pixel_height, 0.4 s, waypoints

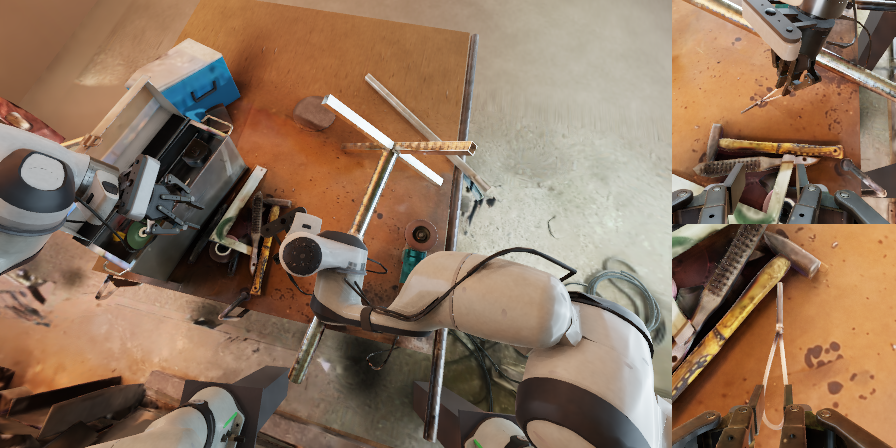R -142 827 220, -19 93 31, 86 1 51, 20. L -350 634 244, 54 84 -4, -9 1 -100, 47. Camera 934, -3 94 33, 100 3 0

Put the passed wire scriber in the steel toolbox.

R298247153500457501480 L205220291500500500501
